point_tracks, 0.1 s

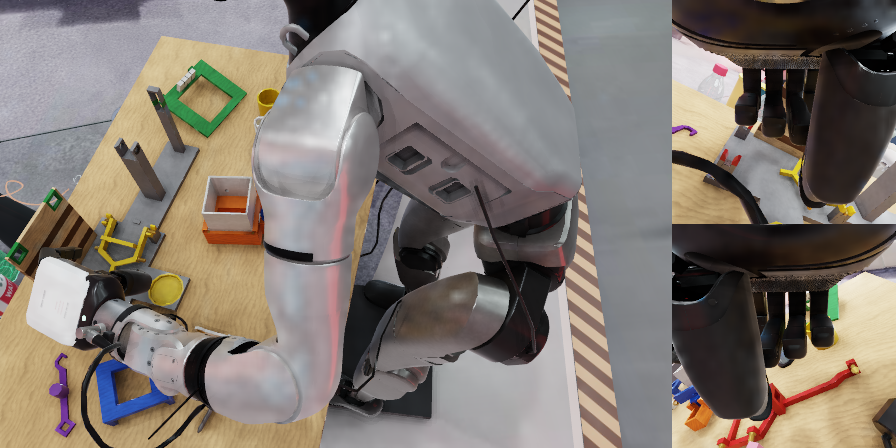R -34 -172 833, -17 92 35, -99 -15 -8, 55, tips 8 73 202, -10 183 199, -14 79 131, -32 79 122, -51 87 115. L -324 59 691, 10 -44 89, 93 36 7, 69, tips -49 -68 185, -71 -194 182, -50 -79 119, -66 -78 108, -83 -83 96. Camera 879, 0 -49 -87
0: (327.5, 47.6, 0.791)
1: (337.7, 125.8, 0.836)
2: (293.9, 118.4, 0.830)
3: (0.008, 0.073, 0.202)
4: (-0.010, 0.183, 0.199)
5: (-0.014, 0.079, 0.131)
6: (-0.032, 0.079, 0.122)
7: (-0.051, 0.087, 0.115)
10: (51.7, 318.4, 0.584)
11: (135.3, 277.6, 0.694)
12: (74.1, 254.9, 0.688)
13: (-0.049, -0.068, 0.185)
14: (-0.071, -0.194, 0.182)
15: (-0.050, -0.079, 0.119)
16: (-0.066, -0.078, 0.108)
17: (-0.083, -0.083, 0.096)

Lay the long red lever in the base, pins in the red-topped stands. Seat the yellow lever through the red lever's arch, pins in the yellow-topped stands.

0: (330.5, 49.7, 0.793)
1: (340.7, 127.4, 0.836)
2: (298.9, 120.9, 0.832)
10: (55.4, 319.2, 0.602)
11: (134.8, 268.7, 0.704)
12: (76.3, 250.4, 0.698)
